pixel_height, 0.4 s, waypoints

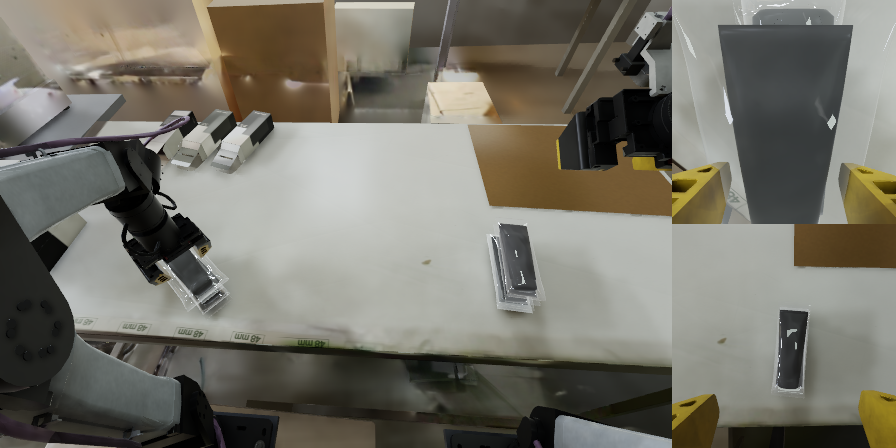R 298 242 278, 3 87 49, 100 1 -7, 72. L -307 472 303, -5 100 6, 70 -1 71, 57. Camera 551, -4 77 63, 100 5 0

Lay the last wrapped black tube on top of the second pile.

R608160309500500500501 L173253120499501500514
